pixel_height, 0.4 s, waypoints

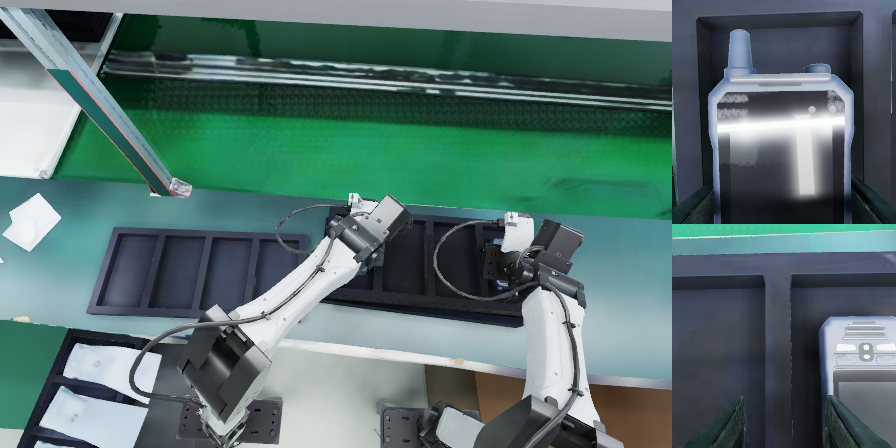R 357 711 259, 4 83 56, 100 0 -8, 39. L 60 716 278, 3 92 39, 100 1 -9, 54. Camera 837, 2 91 42, 100 -2 0

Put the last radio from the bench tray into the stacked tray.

R492254126499500500499 L355245117502500500458
